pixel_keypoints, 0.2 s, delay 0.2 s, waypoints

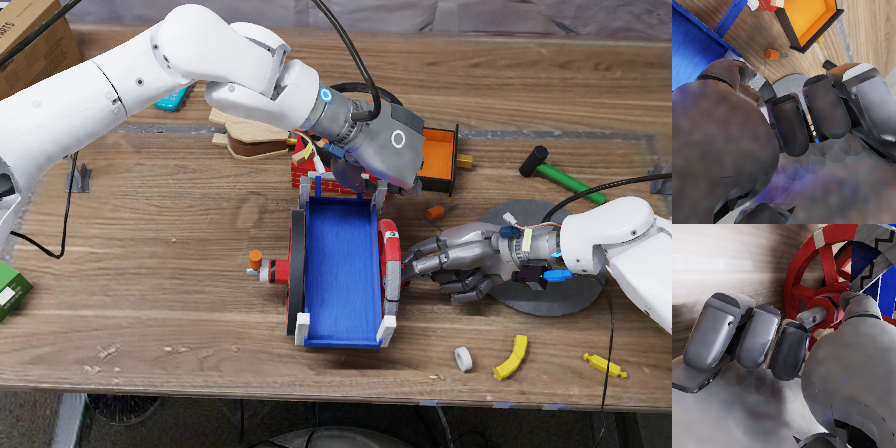R 89 72 890, -88 47 -8, 4 -10 -99, 31, tips -53 -140 239, -50 -181 238, -21 -141 139, -5 -146 136, 10 -155 126. L 61 -47 885, -2 20 98, 100 -8 4, 13, tips -42 152 224, -43 173 223, -19 147 133, 3 148 132, 18 156 121. Camera 848, 1 -56 -83

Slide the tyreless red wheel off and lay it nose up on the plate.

R639511493563577479564576513m500500500 L545402499548443498533445499t500500500i500500500
